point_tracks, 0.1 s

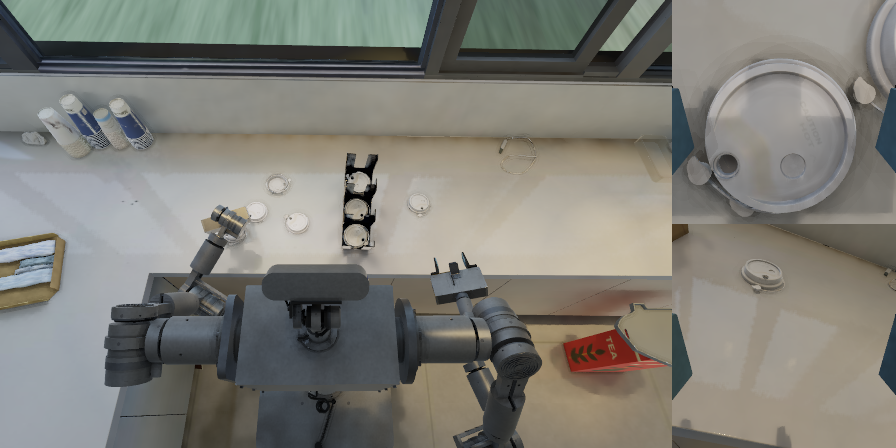R 377 121 1185, 0 -64 77, 96 -22 -18, 82. L -390 2 1337, -14 12 98, 93 -32 17, 82. Camera 1248, 1 -46 -89
0: (459.2, 288.8, 1.093)
1: (434.1, 263.6, 1.195)
2: (465.4, 257.5, 1.176)
10: (226.6, 220.3, 1.219)
11: (245.0, 220.2, 1.346)
12: (218.2, 228.8, 1.328)

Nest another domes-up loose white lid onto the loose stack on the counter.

10: (234.2, 216.5, 1.226)
11: (251.0, 214.6, 1.353)
12: (224.4, 223.1, 1.335)
